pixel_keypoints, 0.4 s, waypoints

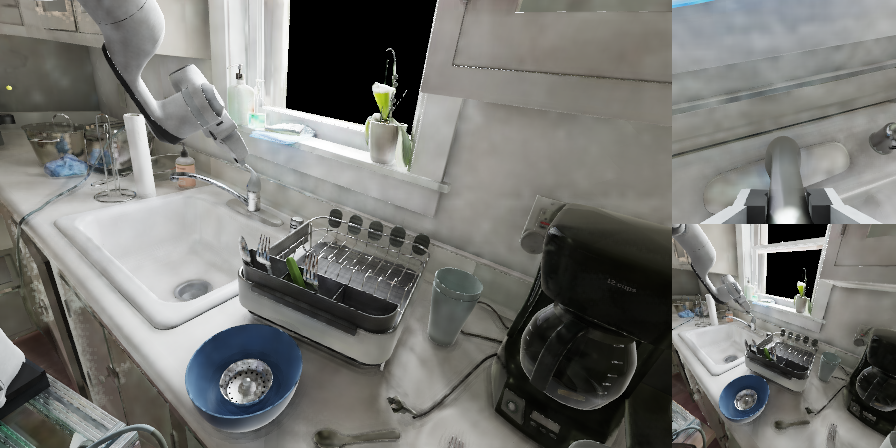R -300 -198 1015, 33 68 66, 59 40 -70, 20. Camera 483, 11 -90 -42

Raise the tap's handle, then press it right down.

R377359495398406492401410499
